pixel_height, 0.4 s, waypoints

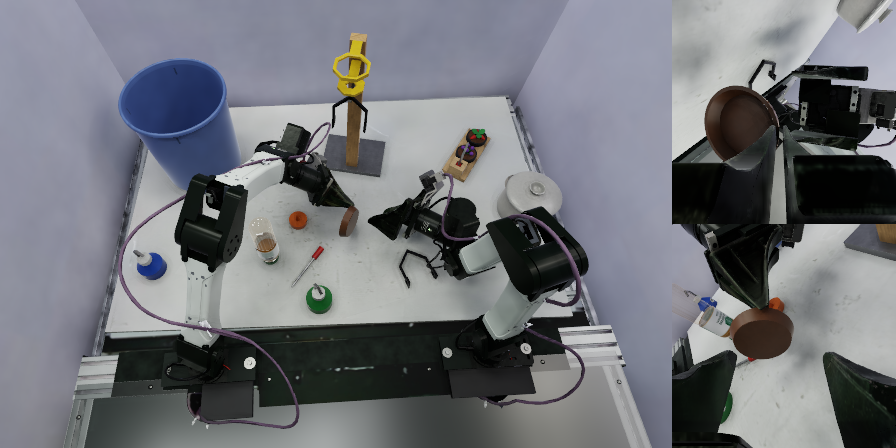R 105 851 477, -82 10 56, 50 61 62, 80. L 28 849 507, 83 56 -6, 53 -73 43, 4. Camera 957, 0 88 47, 100 0 0

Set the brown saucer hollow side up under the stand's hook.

R405207089508521481482 L344207122532503520496
